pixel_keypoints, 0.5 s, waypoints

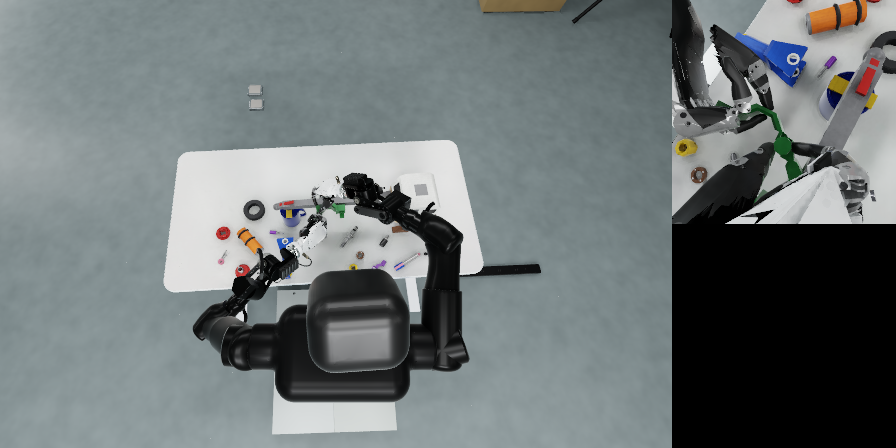R -61 -52 1113, -38 62 68, -57 -74 36, 13, tips -17 124 197, -18 158 214, -29 117 165, -49 121 160, -70 124 156. L -78 -1 1136, -9 -42 90, 99 -12 5, 6, tips 20 115 205, 22 154 208, 30 114 157, 51 119 153, 72 125 149. Camera 1207, 1 -35 -94

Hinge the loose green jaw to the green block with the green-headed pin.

R495441505484481507481475503t500499500i500500500 L479524500479499500475500500t500500500m500500500
